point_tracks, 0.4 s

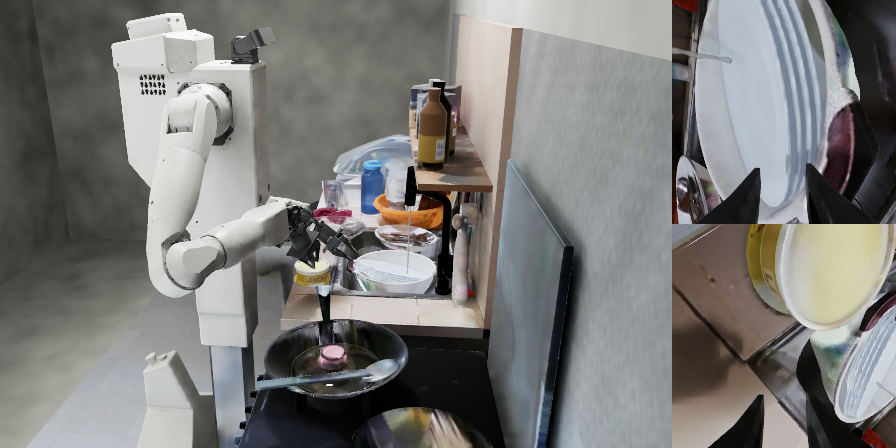R -68 118 1868, 33 68 65, 45 -72 53, 24. L 57 106 2053, 78 61 9, -62 78 6, 26. Camera 1010, 0 -94 -34
0: (299.2, 236.3, 1.790)
1: (310.4, 268.0, 1.856)
2: (317.2, 257.0, 1.880)
10: (325.0, 233.7, 2.042)
11: (348.7, 260.8, 2.055)
12: (357.2, 250.1, 2.052)

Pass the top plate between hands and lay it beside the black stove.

0: (299.2, 236.3, 1.790)
1: (310.3, 268.1, 1.856)
2: (317.3, 256.9, 1.880)
10: (329.4, 235.9, 2.044)
11: (352.9, 263.0, 2.056)
12: (361.4, 252.5, 2.053)
